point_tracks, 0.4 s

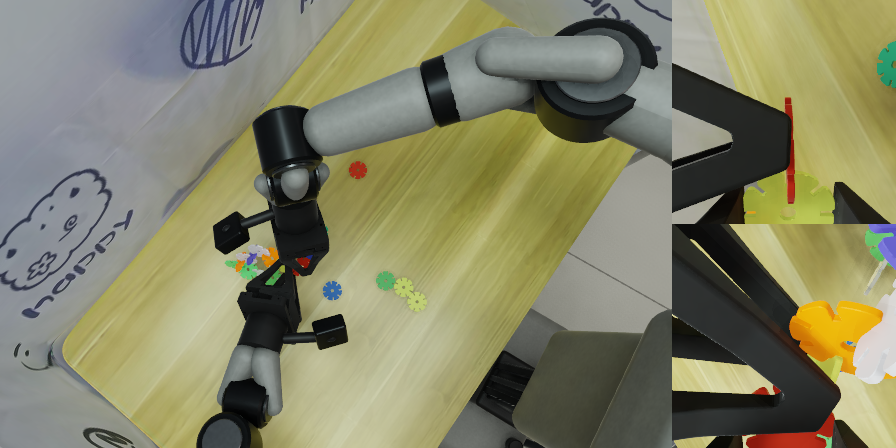R -47 54 729, 5 68 74, -24 -70 67, 32. L -73 68 736, 21 -74 64, 10 67 74, 31. Camera 875, 0 -19 -98
0: (294.1, 202.4, 0.641)
1: (307.3, 274.7, 0.712)
2: (300.1, 247.9, 0.746)
10: (260.9, 343.2, 0.659)
11: (289.1, 280.6, 0.755)
12: (283.0, 259.5, 0.717)

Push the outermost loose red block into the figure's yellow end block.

0: (289.3, 203.2, 0.638)
1: (302.6, 275.1, 0.710)
2: (295.8, 250.2, 0.742)
10: (261.5, 342.6, 0.659)
11: (288.6, 273.7, 0.743)
12: (286.2, 265.5, 0.728)
